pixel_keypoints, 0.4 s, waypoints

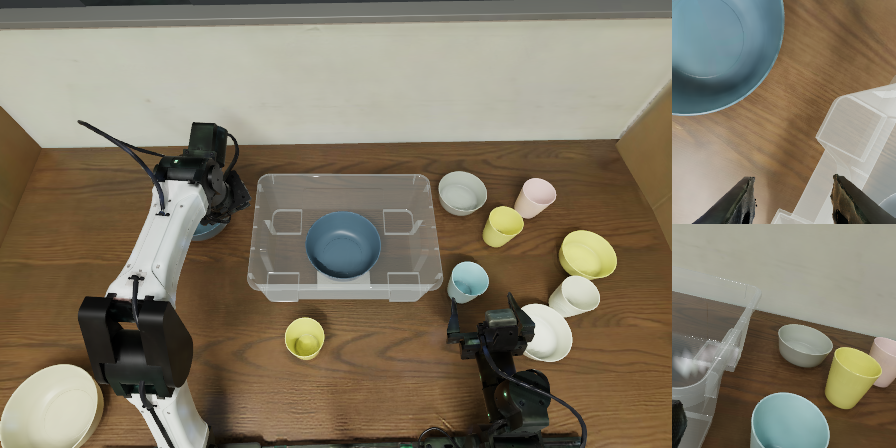R 263 141 726, -2 -83 55, 98 -14 -17, 93. L -217 -37 832, -2 12 99, 87 -49 8, 37. Camera 883, 1 -49 -87

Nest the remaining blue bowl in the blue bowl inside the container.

R661719500 L321476531344475529323509517
